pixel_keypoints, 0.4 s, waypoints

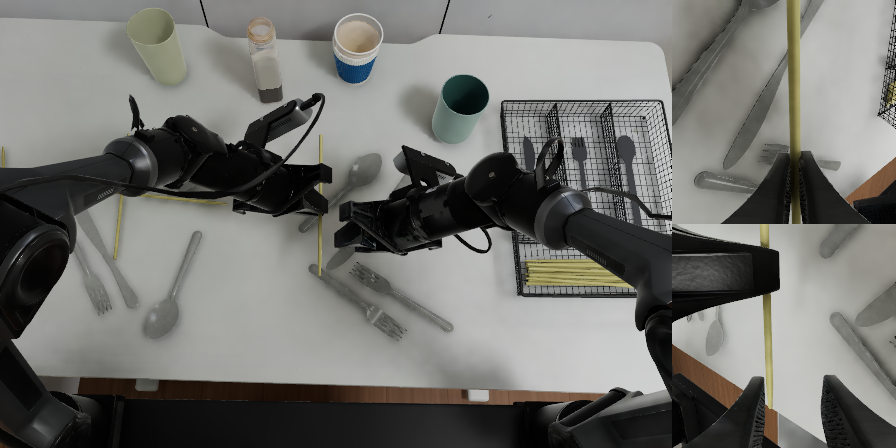R 22 21 750, -68 25 69, 73 24 64, 28. L -25 -26 788, 66 25 70, 75 -22 -63, 4. Camera 845, 2 -33 -94

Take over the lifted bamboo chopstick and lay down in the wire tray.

R583482492497511493521522490 L414432500487470502476474498
